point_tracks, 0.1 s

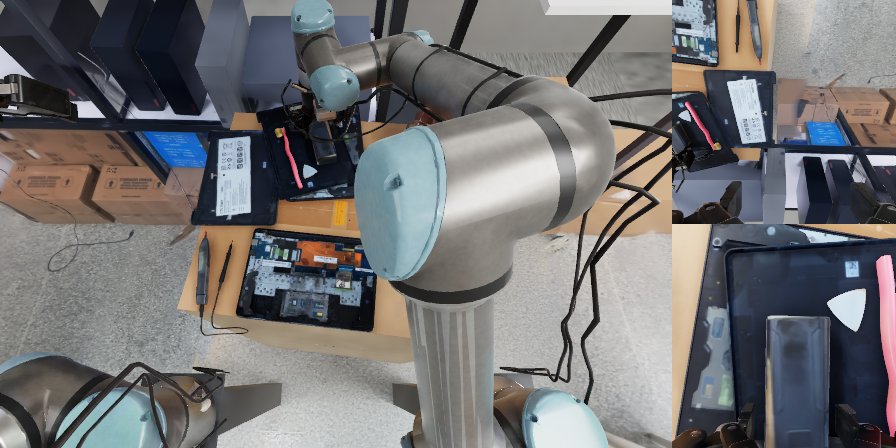R -38 -236 881, 1 41 91, -98 20 -8, 68. L -372 -138 432, -2 -9 100, -100 1 -2, 88. Camera 759, 0 -40 -92
0: (318.4, 96.5, 0.771)
1: (337.7, 128.4, 0.885)
2: (304.0, 134.6, 0.877)
10: (-73.2, 83.1, 0.312)
11: (-5.5, 113.8, 0.431)
12: (82.0, 113.7, 0.433)

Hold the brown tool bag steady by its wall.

0: (317.9, 87.2, 0.747)
1: (337.7, 121.1, 0.860)
2: (303.1, 127.4, 0.853)
